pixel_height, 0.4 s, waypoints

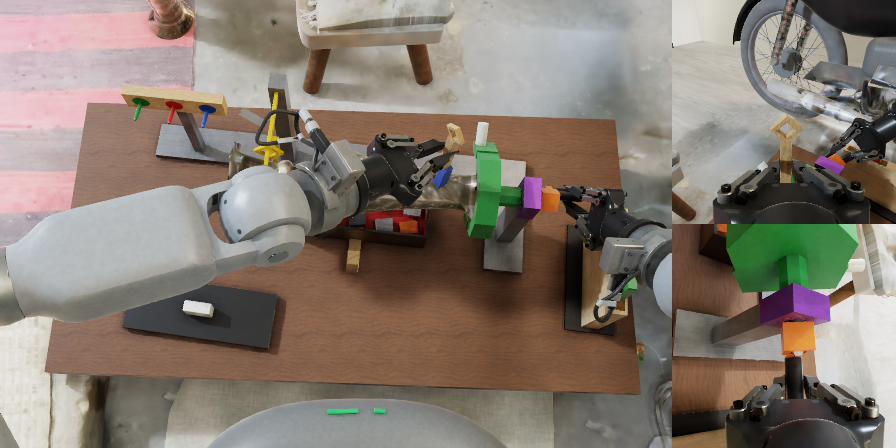R 351 1010 374, -23 73 65, 9 -64 76, 19. L 147 841 373, 75 46 47, 53 0 -85, 12. Camera 1289, 0 95 31, 100 0 0

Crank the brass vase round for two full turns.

R567195277500500500481 L451152445500500500488
